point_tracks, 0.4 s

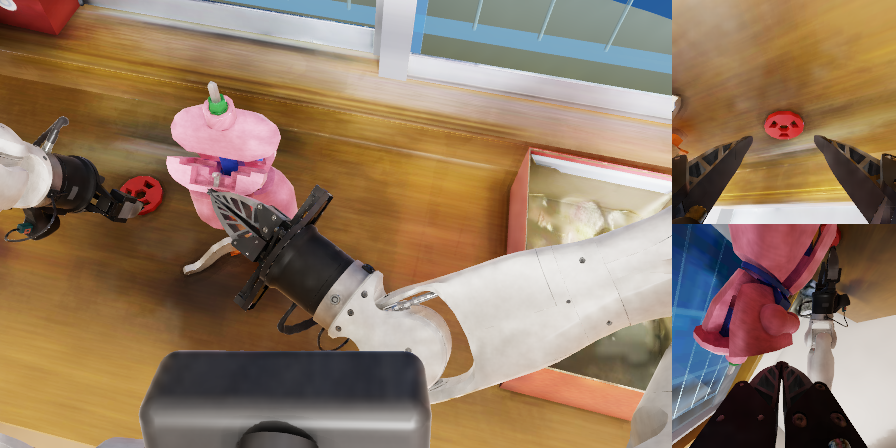R -122 -28 652, -78 -60 20, -59 80 11, 0. L -329 -50 943, 27 5 96, -84 -47 26, 82. Camera 854, -1 -49 -87
0: (307.4, 268.0, 0.629)
1: (224.6, 189.7, 0.651)
2: (213.7, 205.2, 0.653)
10: (62.8, 181.4, 0.828)
11: (92.9, 175.6, 0.956)
12: (143.6, 206.3, 0.930)

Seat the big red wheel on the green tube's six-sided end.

0: (304.0, 280.2, 0.639)
1: (225.1, 199.7, 0.661)
2: (213.9, 214.5, 0.664)
10: (62.7, 181.4, 0.828)
11: (92.8, 175.6, 0.956)
12: (143.6, 206.4, 0.929)
